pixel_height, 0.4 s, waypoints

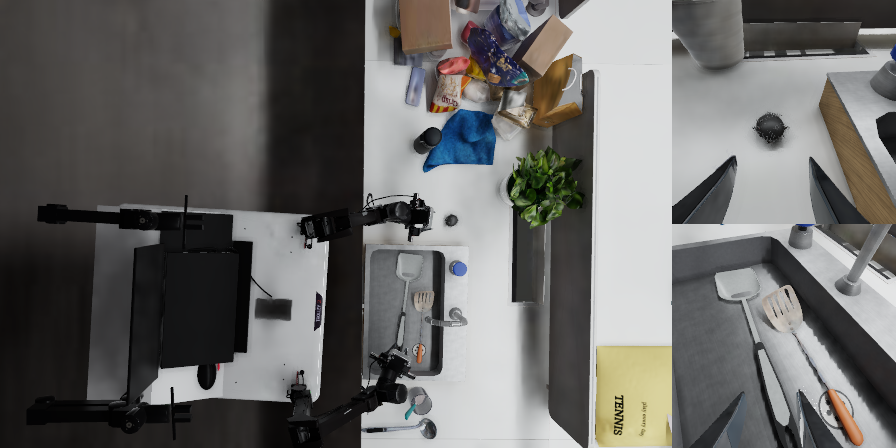R 251 1883 -460, 42 56 72, 88 -7 -46, 40. L 363 1912 -14, 91 40 -14, -14 -4 -99, 57. Camera 2000, 1 100 -1, 100 -1 0

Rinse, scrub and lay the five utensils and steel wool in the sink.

R405329092482459516499 L444217068505506511499
